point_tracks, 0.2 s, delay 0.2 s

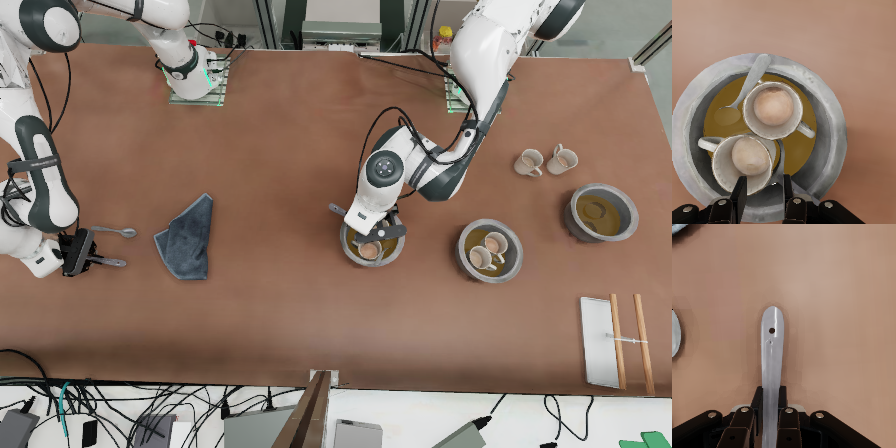R -733 109 1034, 13 31 94, -14 95 -29, 16. L 95 -6 947, 2 29 96, -99 16 -3, 34. Camera 1037, 0 -32 -95
0: (62.4, 250.3, 0.921)
1: (99.3, 253.9, 1.039)
2: (95.2, 265.4, 1.029)
10: (373.3, 207.7, 0.832)
11: (360.2, 223.6, 0.947)
12: (379.1, 220.5, 0.948)

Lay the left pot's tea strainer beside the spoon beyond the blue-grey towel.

0: (62.3, 250.4, 0.921)
1: (100.6, 249.9, 1.043)
2: (93.6, 269.6, 1.025)
10: (371.7, 214.9, 0.862)
11: (359.3, 229.2, 0.976)
12: (377.3, 225.1, 0.978)
